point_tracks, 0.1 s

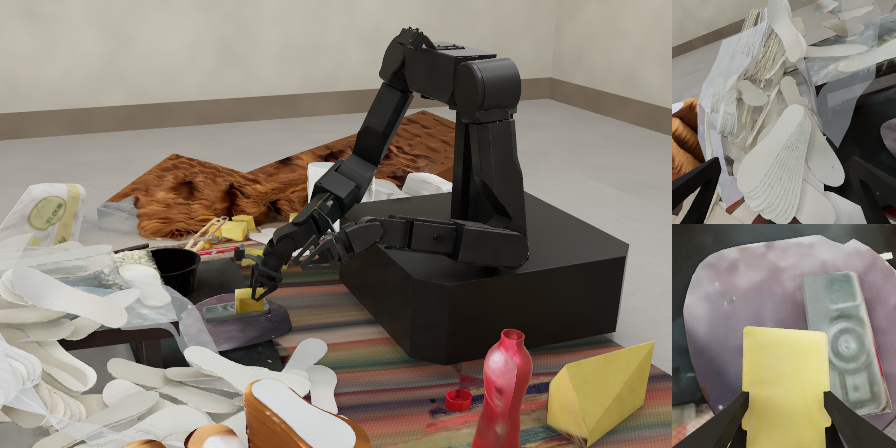R -216 186 2023, -49 85 20, -19 -34 92, 46. L -74 85 1664, -89 42 -18, -22 -5 97, 99. Camera 962, 0 -94 -34
0: (275.9, 256.7, 1.998)
1: (255.4, 300.2, 1.992)
2: (252.9, 289.5, 2.053)
10: (351.2, 239.7, 1.686)
11: (297.3, 260.4, 1.722)
12: (307.2, 265.9, 1.606)

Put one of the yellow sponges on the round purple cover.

0: (275.3, 256.3, 1.995)
1: (254.1, 298.5, 1.995)
2: (252.2, 290.4, 2.043)
